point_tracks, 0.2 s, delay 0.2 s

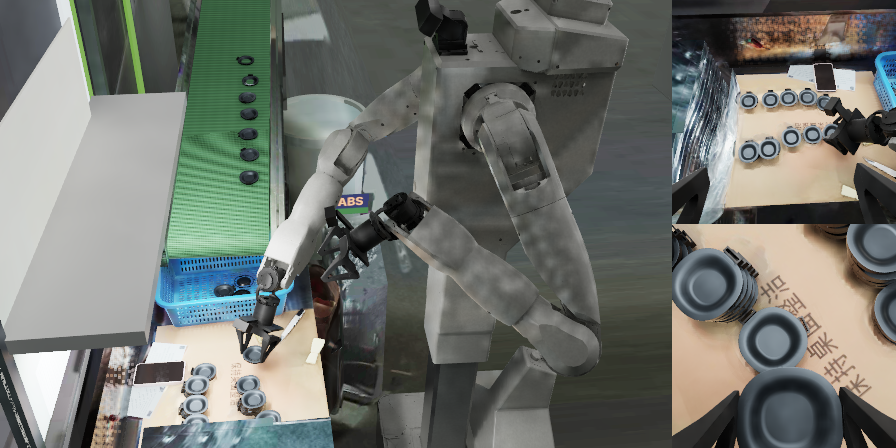R -219 345 1869, -27 96 9, -85 -28 45, 61. L -24 88 1543, -79 54 29, -7 -56 83, 89. Base. Head -6 61. Camera 1418, 0 -83 -56
0: (264.9, 311.3, 1.858)
1: (265.5, 359.8, 1.851)
2: (241.2, 348.7, 1.887)
10: (369.0, 234.8, 1.508)
11: (323.5, 249.5, 1.588)
12: (326.6, 279.7, 1.498)
base: (0.000, 0.000, 0.000)
head: (-0.100, 1.058)

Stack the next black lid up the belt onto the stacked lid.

0: (263.8, 314.5, 1.856)
1: (263.6, 362.6, 1.850)
2: (241.0, 352.3, 1.884)
10: (369.0, 234.8, 1.508)
11: (323.5, 249.5, 1.588)
12: (326.6, 279.6, 1.498)
